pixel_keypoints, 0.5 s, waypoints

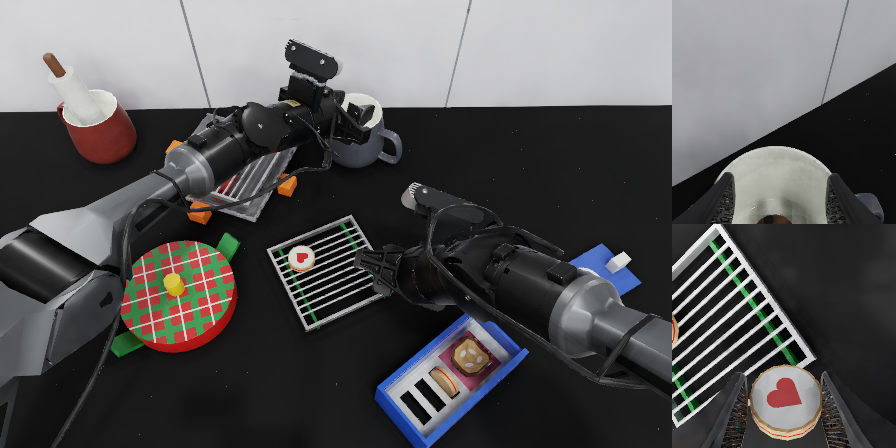R 75 65 628, -22 12 97, 94 31 18, 36. L 25 -172 742, 59 -34 73, 77 49 -40, 47. Camera 628, 0 -56 -83

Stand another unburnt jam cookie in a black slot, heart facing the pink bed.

R644636348588667378625721333 L464347501536338499498309502
